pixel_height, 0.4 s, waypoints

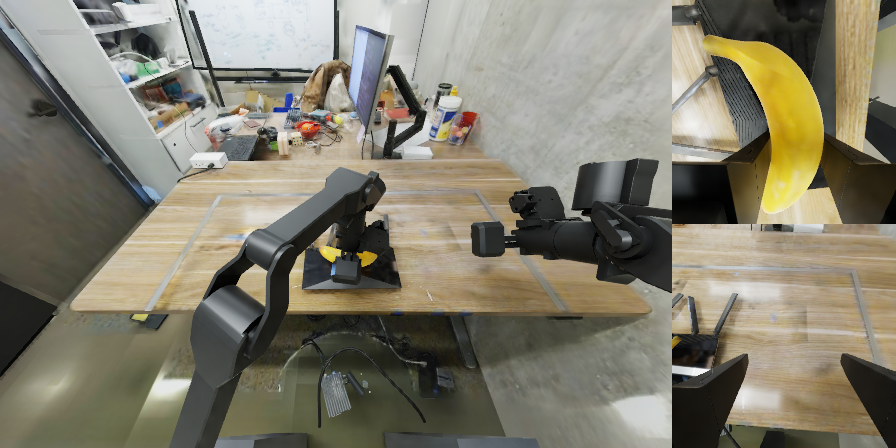R 334 347 296, -3 71 70, 100 -1 5, 86. L 27 462 314, 1 100 7, -15 8 -99, 34. Camera 539, -1 72 69, 100 1 0

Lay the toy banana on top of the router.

R496235192500500500501 L349261071500497500493
